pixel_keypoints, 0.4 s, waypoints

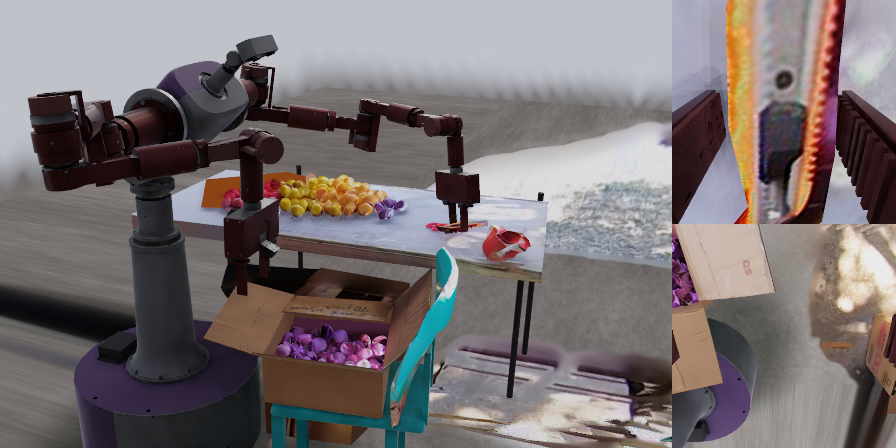R -173 118 1475, -2 95 32, -35 29 -89, 92. L 358 6 2048, 7 98 19, 41 14 -90, 46. Camera 738, 0 -94 -34

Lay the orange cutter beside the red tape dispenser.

R417502502 L620448501623509511619507491
